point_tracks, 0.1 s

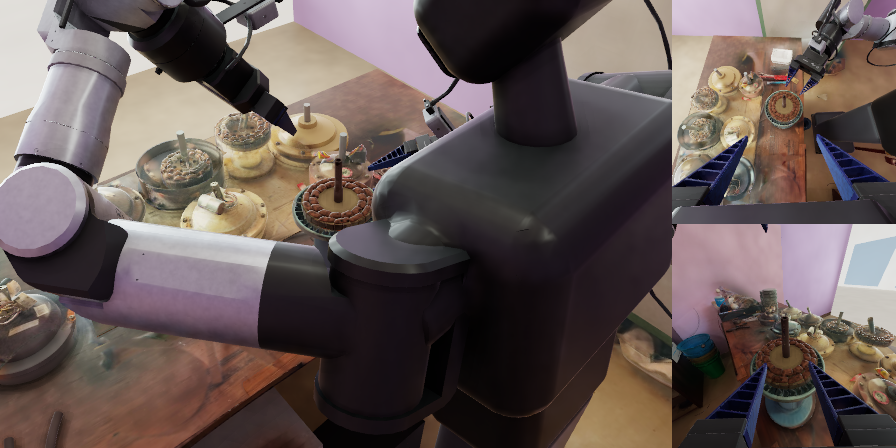R 69 -80 1013, -97 22 6, -10 -67 74, 61. L -95 -154 821, 47 28 84, 68 50 -54, 102. Camera 862, 0 -74 -68
0: (444.0, 161.9, 1.005)
1: (379.4, 192.3, 0.983)
2: (372.3, 163.7, 1.043)
10: (213.4, 71.7, 0.721)
11: (296.3, 131.9, 0.788)
12: (243.0, 97.6, 0.855)

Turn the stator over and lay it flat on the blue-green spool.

0: (447.6, 160.6, 1.004)
1: (383.2, 191.5, 0.982)
2: (375.6, 162.5, 1.042)
10: (213.4, 71.7, 0.721)
11: (296.7, 132.0, 0.788)
12: (242.8, 97.4, 0.855)
